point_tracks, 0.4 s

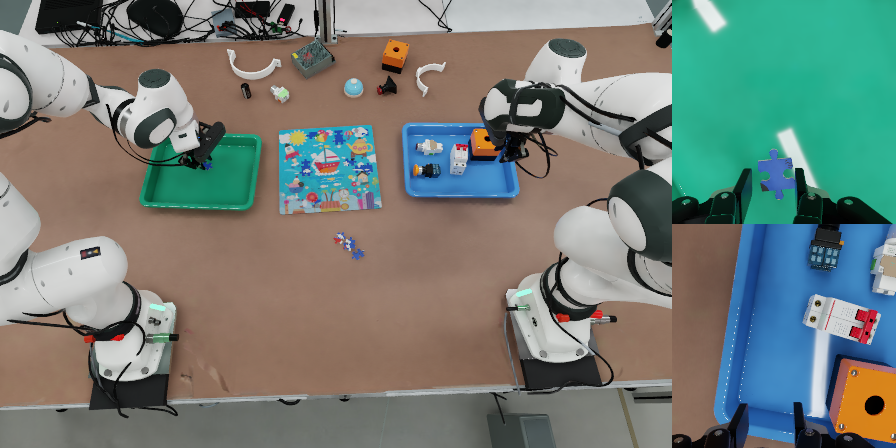R 445 -189 1093, 1 41 91, -18 -90 41, 36. L -402 -191 1246, 2 41 91, -45 82 -35, 35. Camera 1076, -1 -41 -91
0: (519.8, 125.3, 0.983)
1: (505.5, 162.2, 1.081)
2: (498.3, 145.0, 1.104)
10: (191.1, 138.3, 1.137)
11: (199.5, 168.6, 1.237)
12: (209.7, 155.0, 1.256)

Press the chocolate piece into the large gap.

0: (519.9, 125.2, 0.983)
1: (505.6, 162.3, 1.081)
2: (498.3, 145.0, 1.104)
10: (190.6, 138.8, 1.136)
11: (199.0, 169.2, 1.235)
12: (209.0, 155.7, 1.255)
